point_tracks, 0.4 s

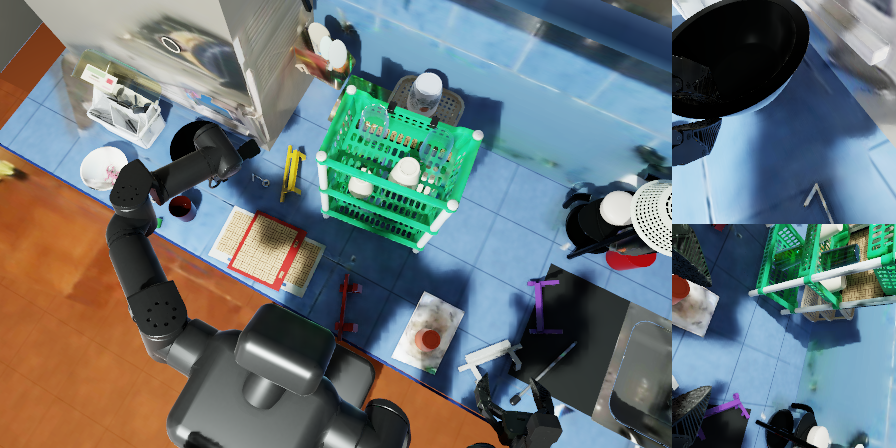R 387 330 1014, 9 -62 78, 99 10 -3, 95. L -405 -178 1458, -38 -8 92, 48 84 27, 16. Camera 1435, 0 -27 -96
0: (518.3, 420.1, 0.920)
1: (480.9, 366.4, 1.015)
2: (531.6, 372.2, 1.012)
10: (217.0, 168.2, 1.348)
11: (215.2, 174.2, 1.463)
12: (209.1, 164.8, 1.454)

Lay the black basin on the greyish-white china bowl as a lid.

10: (217.0, 167.5, 1.345)
11: (213.8, 171.3, 1.459)
12: (210.4, 166.0, 1.453)
